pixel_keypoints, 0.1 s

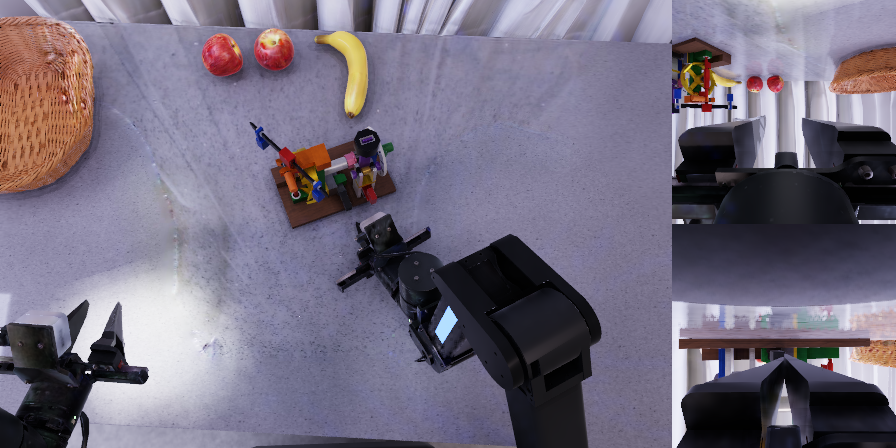R 41 9 787, -48 -62 62, -86 48 -18, 0. L -291 109 573, 6 -72 69, -100 -6 2, 38. Camera 766, 0 -34 -94

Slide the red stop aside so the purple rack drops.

R577573439553495465531508462 L219776500241629500291634500
